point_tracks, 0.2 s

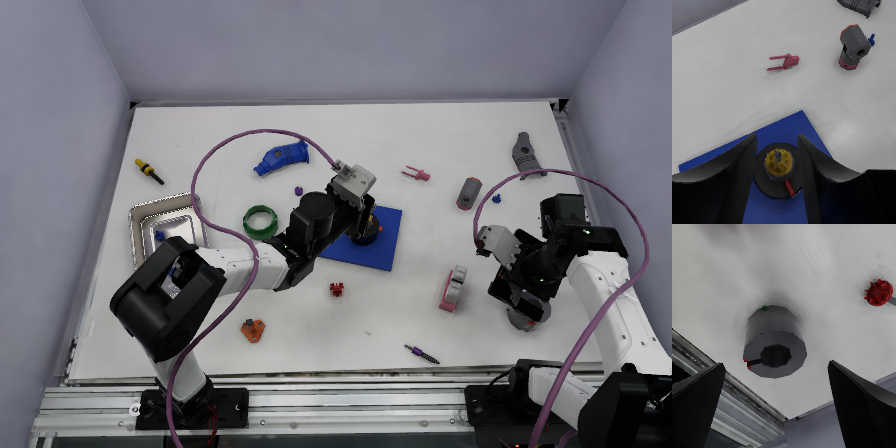R 362 125 921, -15 30 94, 50 -80 34, 86. L 59 -46 972, 62 -57 54, 78 55 -31, 34. Camera 969, 1 -50 -87
0: (564.5, 277.3, 0.808)
1: (516.3, 313.9, 0.903)
2: (536.8, 266.8, 0.939)
10: (327.9, 235.8, 0.906)
11: (376.4, 208.3, 0.963)
12: (354.8, 193.9, 0.980)

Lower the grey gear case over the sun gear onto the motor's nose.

0: (565.9, 273.7, 0.806)
1: (526.2, 318.4, 0.895)
2: (539.3, 268.5, 0.937)
10: (327.9, 235.9, 0.907)
11: (376.4, 208.4, 0.963)
12: (354.6, 193.9, 0.980)
